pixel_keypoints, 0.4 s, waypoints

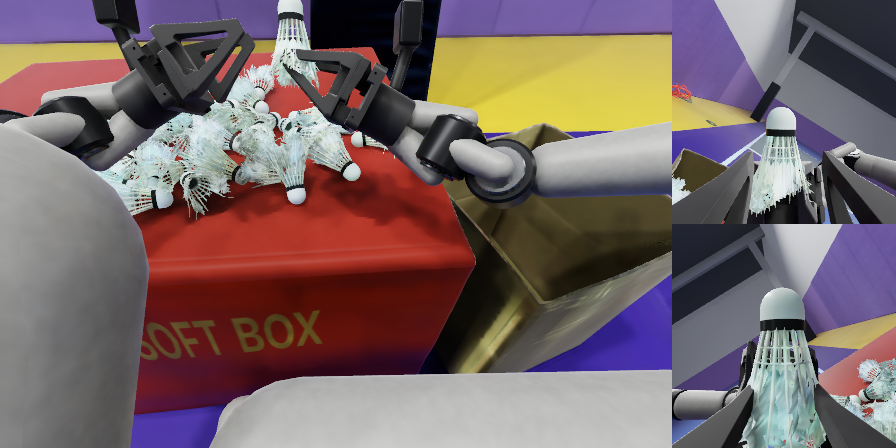R -45 -172 357, -88 -45 -12, -1 -25 97, 30. L -102 -193 346, 86 -49 -12, 1 24 -97, 43. Base. Camera 750, 0 -69 -72

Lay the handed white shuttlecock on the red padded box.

R553341498456252503460266491 L311317500394211506410236494
